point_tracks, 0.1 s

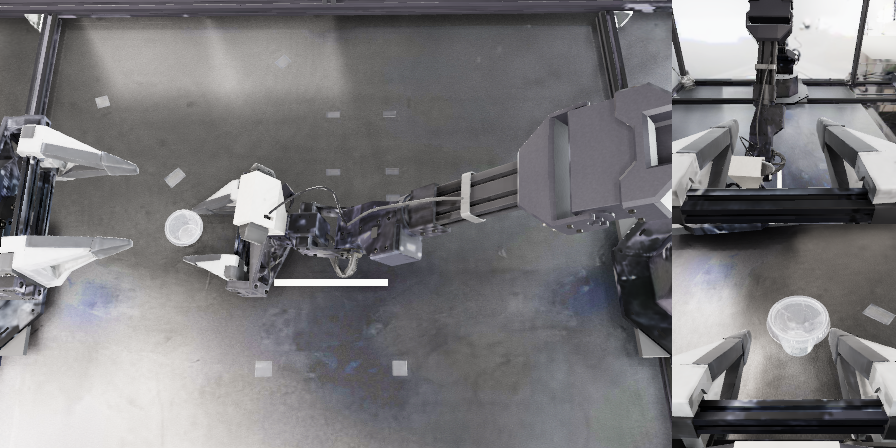R -180 13 782, -94 1 34, 10 -95 31, 60. L -182 -16 510, 100 -1 0, 0 95 -32, 60. Camera 774, -1 -31 -95
0: (281.0, 233.6, 0.742)
1: (190.9, 264.4, 0.770)
2: (201.4, 205.4, 0.795)
10: (-23.4, 205.7, 0.510)
11: (113.8, 250.7, 0.497)
12: (124.1, 161.2, 0.522)

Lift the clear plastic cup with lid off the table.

0: (273.2, 232.2, 0.754)
1: (185.7, 262.3, 0.784)
2: (196.8, 204.5, 0.809)
10: (-23.3, 205.7, 0.510)
11: (113.8, 250.6, 0.497)
12: (124.1, 161.1, 0.522)
